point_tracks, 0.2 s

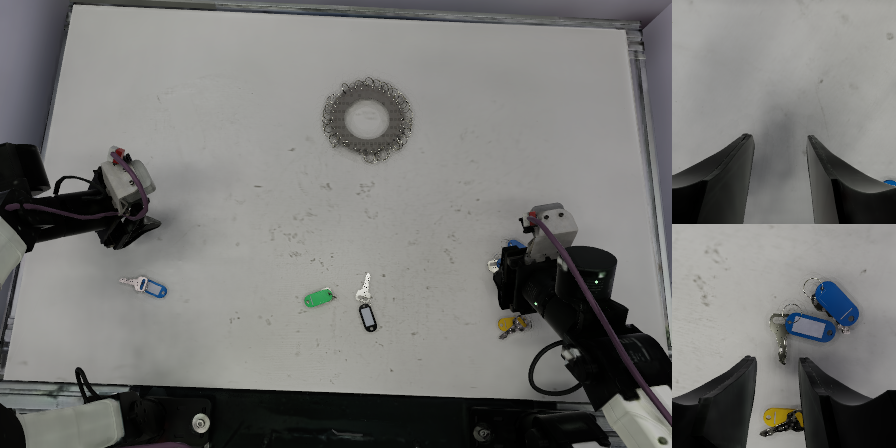R 279 80 702, -11 -41 91, 99 -16 4, 30. L -306 -21 717, 61 -20 77, 52 84 -18, 41. Camera 767, 1 -22 -97
0: (552.0, 319.3, 0.593)
1: (495.4, 276.7, 0.701)
2: (525.8, 271.5, 0.703)
10: (70.1, 226.3, 0.625)
11: (157.0, 226.7, 0.712)
12: (140.6, 195.6, 0.723)

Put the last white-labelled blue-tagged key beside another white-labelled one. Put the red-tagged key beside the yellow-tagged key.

0: (552.0, 319.2, 0.593)
1: (495.3, 276.7, 0.701)
2: (525.8, 271.5, 0.703)
10: (44.8, 223.9, 0.625)
11: (136.1, 224.6, 0.707)
12: (120.3, 192.7, 0.720)
